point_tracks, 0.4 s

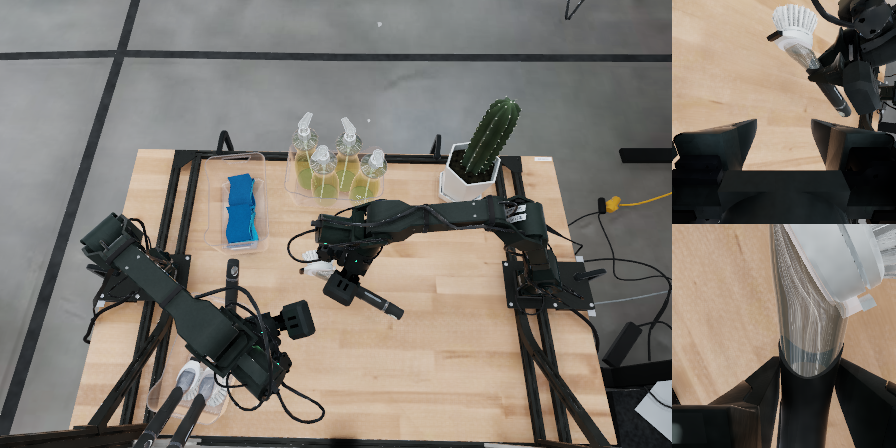R 21 133 927, -26 63 73, 41 -61 68, 27. L -89 186 821, 49 -4 87, 82 -32 -47, 57. Camera 1039, 1 -40 -92
0: (362.0, 252.4, 0.839)
1: (341.1, 291.4, 0.911)
2: (349.5, 276.4, 0.943)
10: (250.2, 334.6, 0.717)
11: (306.0, 313.7, 0.803)
12: (276.1, 322.2, 0.840)

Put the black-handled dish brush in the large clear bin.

0: (373.8, 262.2, 0.800)
1: (343.3, 293.5, 0.876)
2: (350.8, 291.6, 0.888)
10: (293.6, 362.2, 0.722)
11: (346.5, 321.2, 0.785)
12: (324.9, 335.4, 0.836)
